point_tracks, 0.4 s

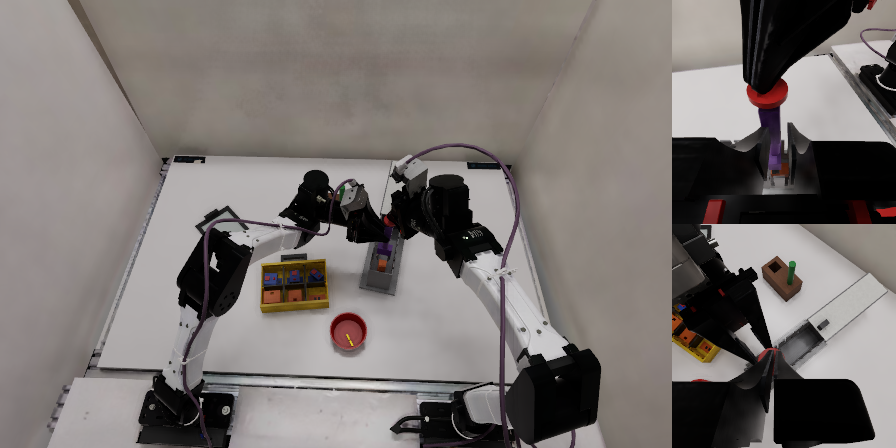R 123 -23 863, -53 -33 78, 80 -52 31, 0. L 120 18 919, 97 21 -11, -24 81 -54, 18. Camera 968, -1 -56 -83
0: (430.5, 232.8, 0.769)
1: (388.3, 216.1, 0.860)
2: (395.1, 211.5, 0.866)
10: (337.3, 221.0, 0.932)
11: (385.4, 238.2, 0.909)
12: (388.0, 225.0, 0.929)

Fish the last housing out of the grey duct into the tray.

0: (428.5, 238.6, 0.779)
1: (387.0, 224.0, 0.872)
2: (393.6, 219.5, 0.879)
10: (336.5, 222.9, 0.937)
11: (384.9, 237.3, 0.917)
12: (386.4, 230.3, 0.928)
